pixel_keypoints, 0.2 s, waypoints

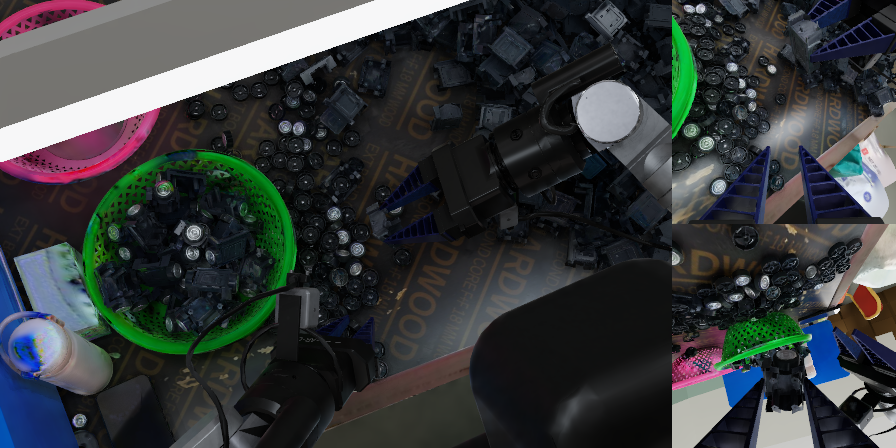R 63 1 1107, -80 45 40, 19 82 -54, 40. L 25 116 1102, 41 -46 79, 90 3 -44, 31. Camera 1211, 0 -28 -96

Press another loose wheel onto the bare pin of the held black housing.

R639428499545477487557516511 L465779519528687514493675511
